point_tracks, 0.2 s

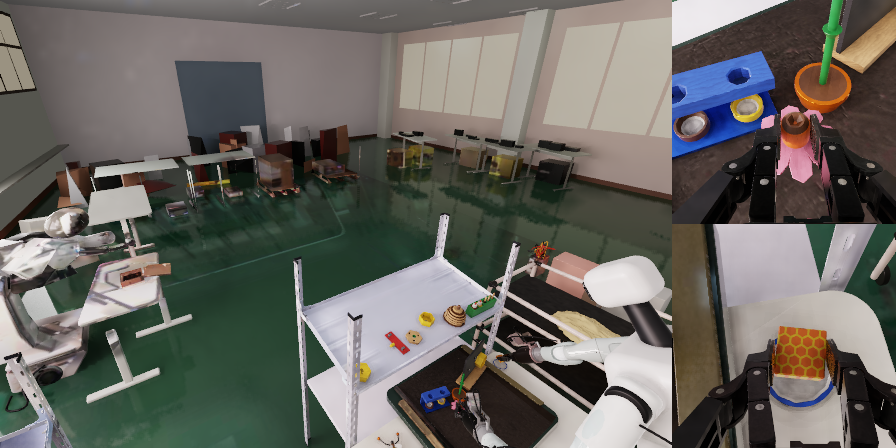R 893 718 1742, -25 42 87, 93 -16 34, 37. L 547 795 1426, 1 9 100, 100 3 -1, 22. Camera 1421, 0 -91 -42
0: (518.5, 356.0, 1.638)
1: (497.9, 359.0, 1.733)
2: (505.9, 355.8, 1.752)
10: (471.3, 418.2, 1.307)
11: (465.0, 404.7, 1.426)
12: (455.5, 404.3, 1.426)

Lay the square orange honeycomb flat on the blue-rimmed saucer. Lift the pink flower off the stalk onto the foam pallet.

0: (518.5, 355.8, 1.638)
1: (500.5, 357.7, 1.740)
2: (503.3, 356.6, 1.747)
10: (473.4, 424.7, 1.309)
11: (463.2, 410.4, 1.429)
12: (458.7, 410.6, 1.428)
